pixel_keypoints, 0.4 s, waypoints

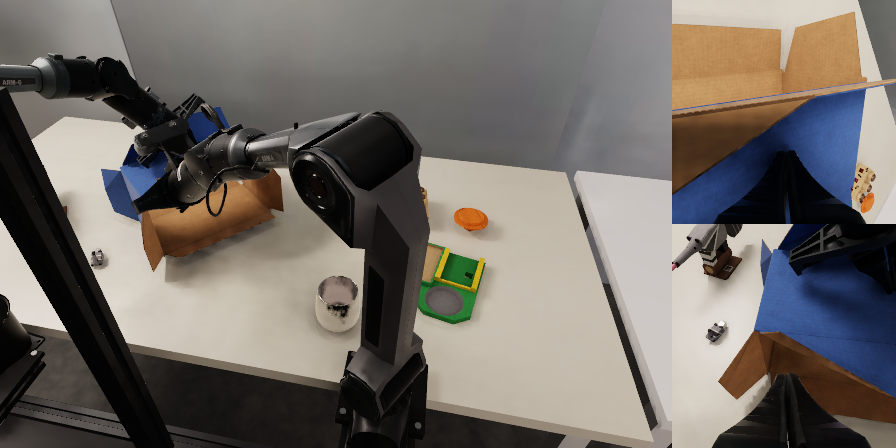R -267 -50 765, -53 15 84, 72 -44 53, 0. L -275 -146 909, 44 39 81, 65 -76 1, 0. Camera 630, 1 -77 -64

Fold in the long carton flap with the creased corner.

R360433503335461503346454503 L316344506364393505358404504
